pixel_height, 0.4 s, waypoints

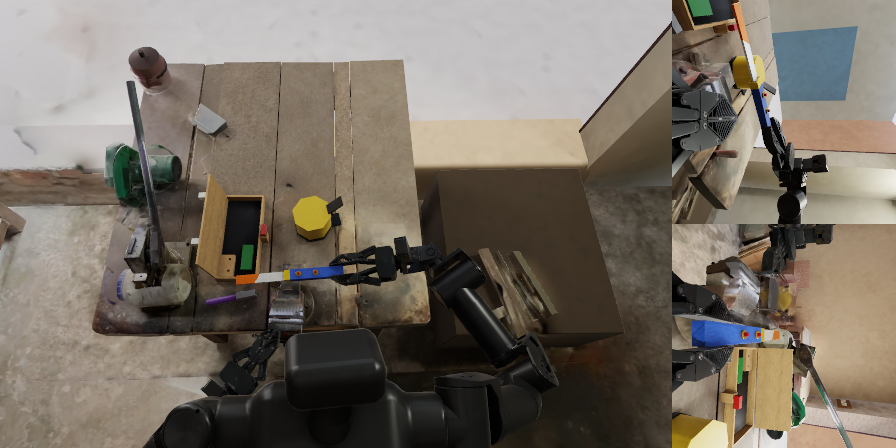R -7 1074 342, -98 19 -8, -8 0 100, 28. L -152 1075 184, 58 6 81, 81 -1 -58, 0. Camera 1265, 0 91 41, 100 0 0

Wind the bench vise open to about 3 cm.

R335271191500500500472 L260335164495491495500
